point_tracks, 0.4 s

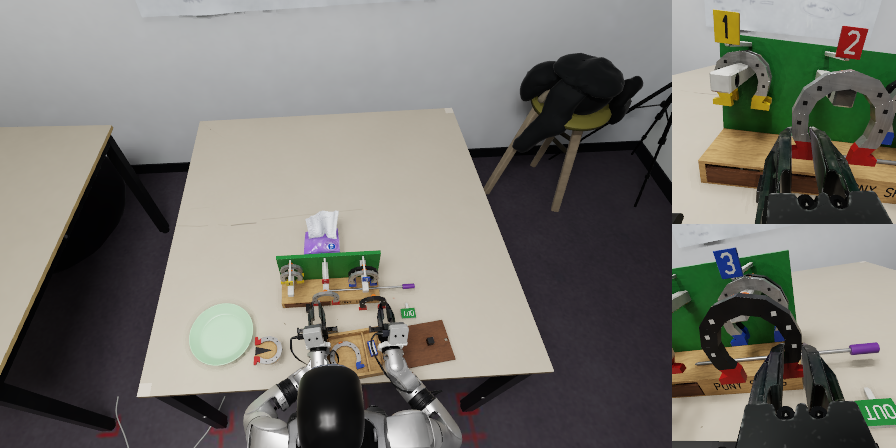R 136 232 1096, -7 -81 58, 99 1 14, 12. L -57 231 1110, -8 -89 46, 99 -13 -7, 14. Camera 1150, -1 -57 -82
0: (390.6, 348.4, 1.026)
1: (378.4, 306.2, 1.093)
2: (389.6, 305.9, 1.098)
10: (318.7, 347.9, 1.055)
11: (321.8, 304.0, 1.108)
12: (310.2, 305.4, 1.111)

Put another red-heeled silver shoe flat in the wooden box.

0: (363.2, 350.6, 1.026)
1: (355.1, 307.8, 1.092)
2: (362.0, 307.6, 1.095)
10: (294.1, 355.5, 1.019)
11: (296.3, 310.0, 1.072)
12: (289.2, 310.7, 1.074)
